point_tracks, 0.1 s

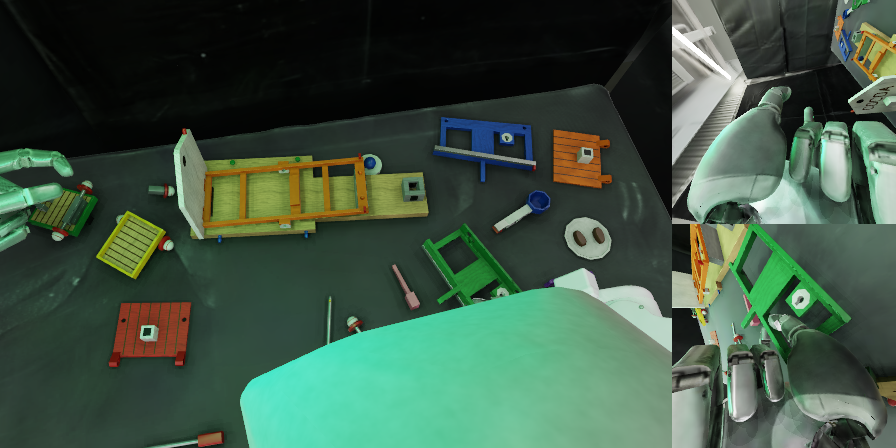R 206 129 782, -51 -44 74, 85 -36 38, 5, tips -40 -87 193, -40 -99 192, -25 -78 97, -5 -81 91, 14 -86 82. L -304 -43 555, 98 -9 18, -20 -50 84, 39, tips -49 71 197, -48 118 197, -27 76 99, -5 78 94, 13 84 84. Camera 799, 0 -42 -91
0: (531.9, 357.6, 0.693)
1: (463.7, 311.4, 0.777)
2: (475.9, 304.6, 0.786)
3: (-0.040, -0.087, 0.193)
4: (-0.040, -0.099, 0.192)
5: (-0.025, -0.078, 0.097)
6: (-0.005, -0.081, 0.091)
7: (0.014, -0.086, 0.082)
10: (-65.2, 193.2, 0.534)
11: (64.7, 173.2, 0.580)
12: (50.9, 196.5, 0.531)
13: (-0.049, 0.071, 0.197)
14: (-0.048, 0.118, 0.197)
15: (-0.027, 0.076, 0.099)
16: (-0.005, 0.078, 0.094)
17: (0.013, 0.084, 0.084)

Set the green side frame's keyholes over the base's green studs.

0: (532.6, 357.0, 0.691)
1: (465.3, 310.0, 0.775)
2: (475.2, 304.6, 0.783)
10: (-65.0, 193.1, 0.534)
11: (65.0, 173.0, 0.581)
12: (50.8, 196.9, 0.530)
13: (-0.049, 0.072, 0.197)
